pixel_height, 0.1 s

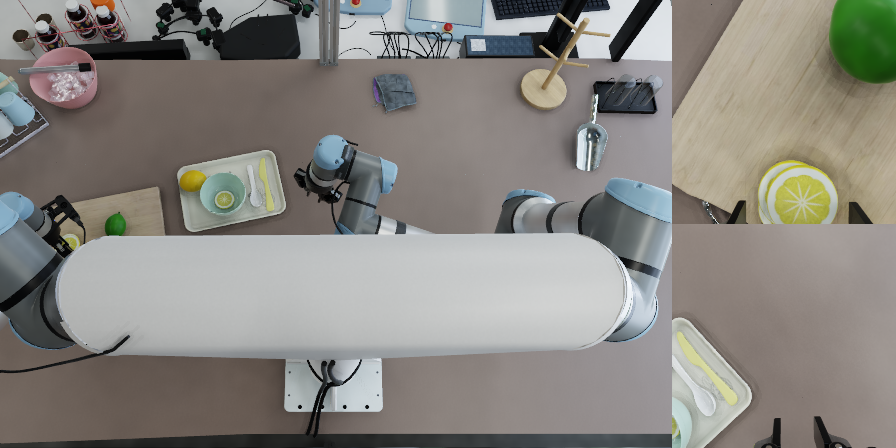R -37 1419 607, -12 99 7, 86 14 -49, 32. L -760 1554 501, 0 100 0, 70 0 -72, 87. Camera 1591, 1 94 35, 100 -1 0

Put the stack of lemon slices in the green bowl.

R315195171500500500499 L067247028500500500501
